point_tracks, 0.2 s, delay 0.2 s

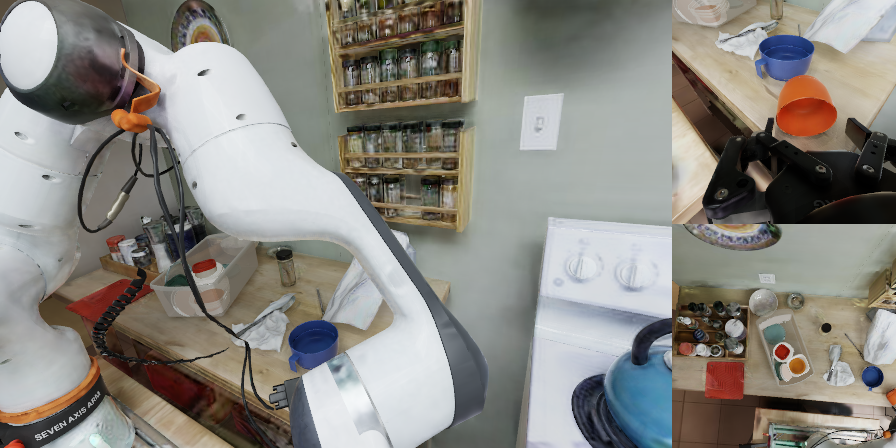R 15 301 548, -13 19 97, 97 -17 17, 88. Camera 508, -10 -93 -35
0: (359.6, 435.2, 0.431)
1: (313.5, 412.7, 0.539)
2: (375.9, 395.7, 0.556)

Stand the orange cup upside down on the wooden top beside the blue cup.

0: (348.3, 377.8, 0.425)
1: (307.0, 389.3, 0.522)
2: (371.5, 372.9, 0.541)
